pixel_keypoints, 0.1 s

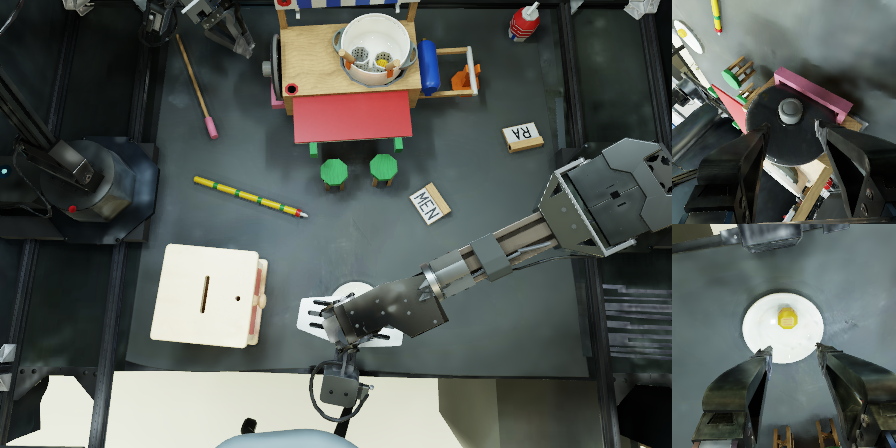R 23 152 728, 1 22 98, -99 -16 5, 37. L -155 -309 782, 53 66 52, -3 -61 79, 39. Camera 818, -1 -22 -97

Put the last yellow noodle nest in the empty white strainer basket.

R518640510534647508497638508 L365144500414229503410245497
